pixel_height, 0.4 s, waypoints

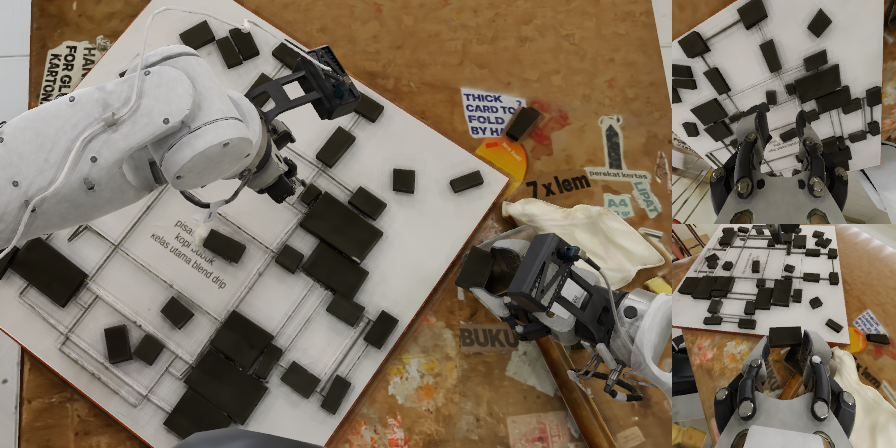R 162 871 202, -78 45 44, 49 0 87, 43. L -58 863 319, 27 95 17, 52 1 -85, 35. Camera 981, 0 96 28, 100 0 0

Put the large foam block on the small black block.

R592316105492453474489 L194163102493529514499
